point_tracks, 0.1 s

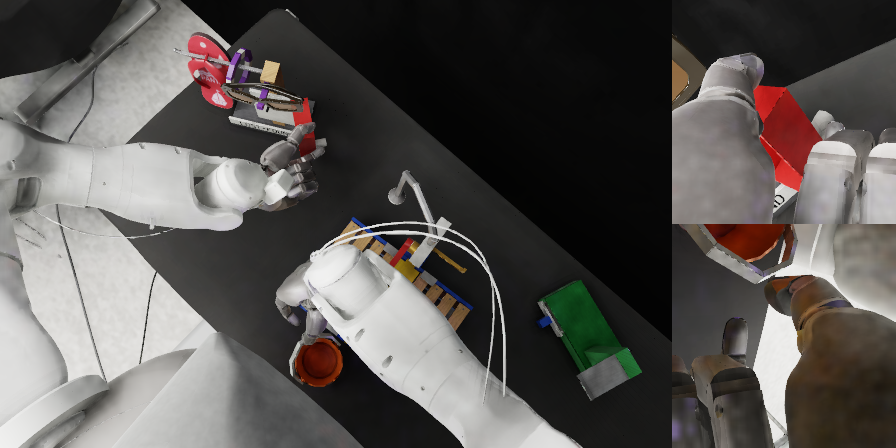R -59 180 857, 2 74 67, 47 58 -66, 25, tips -42 -82 195, -38 -113 194, -19 -80 96, 0 -82 92, 20 -87 81. L -34 -149 912, 77 -63 14, 19 43 88, 64, tips -51 65 200, -50 139 200, -17 78 100, 1 80 93, 21 83 84. Camera 998, 0 -21 -98
0: (296.6, 282.5, 0.777)
1: (296.2, 319.8, 0.872)
2: (307.5, 338.9, 0.842)
3: (-0.042, -0.082, 0.195)
4: (-0.038, -0.113, 0.194)
5: (-0.019, -0.080, 0.096)
6: (0.000, -0.082, 0.092)
7: (0.020, -0.087, 0.081)
10: (265.3, 182.7, 0.896)
11: (322.2, 154.7, 0.949)
12: (311.8, 128.3, 0.875)
13: (-0.051, 0.065, 0.200)
14: (-0.050, 0.139, 0.200)
15: (-0.017, 0.078, 0.100)
16: (0.001, 0.080, 0.093)
17: (0.021, 0.083, 0.084)

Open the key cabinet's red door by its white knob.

0: (296.5, 282.6, 0.777)
1: (295.8, 319.3, 0.873)
2: (307.8, 339.5, 0.842)
3: (-0.041, -0.082, 0.195)
4: (-0.038, -0.112, 0.194)
10: (267.9, 183.4, 0.891)
11: (325.0, 155.6, 0.946)
12: (314.4, 128.3, 0.869)
14: (-0.049, 0.138, 0.200)
